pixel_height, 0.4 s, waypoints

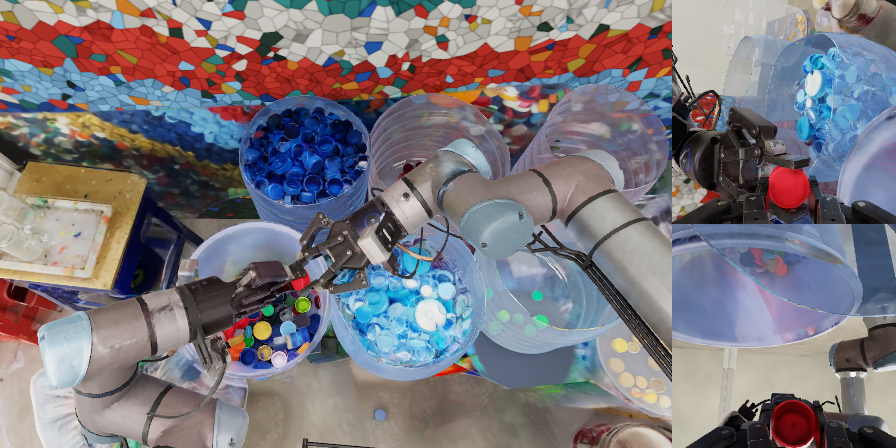R -56 649 176, -82 30 -49, 52 1 -86, 34. L -65 644 179, 78 46 42, -39 89 -24, 34. Camera 1005, 0 92 38, 100 0 0

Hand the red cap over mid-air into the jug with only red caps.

R299280356500500500466 L293278362500500500517
